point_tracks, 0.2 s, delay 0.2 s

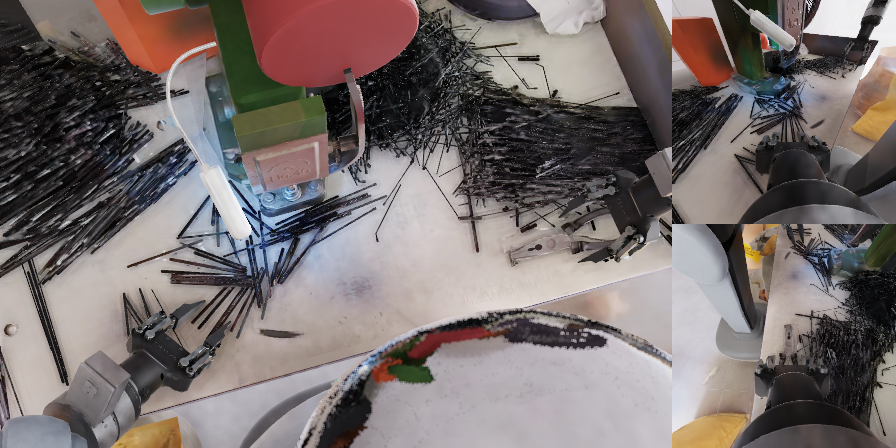R 311 18 960, -40 37 84, -32 -91 25, 61. L -157 117 935, 45 -38 81, 79 59 -16, 42. Camera 943, 0 -27 -96
0: (643.4, 201.0, 0.859)
1: (587.0, 266.4, 0.950)
2: (562.0, 209.6, 0.970)
10: (151.1, 366.9, 0.839)
11: (231.2, 330.8, 0.930)
12: (194.2, 301.2, 0.940)

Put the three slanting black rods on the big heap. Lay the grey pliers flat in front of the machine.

0: (643.1, 200.2, 0.860)
1: (584.2, 259.3, 0.952)
2: (564.5, 215.5, 0.968)
10: (150.3, 368.7, 0.838)
11: (225.0, 328.0, 0.931)
12: (198.3, 307.0, 0.938)
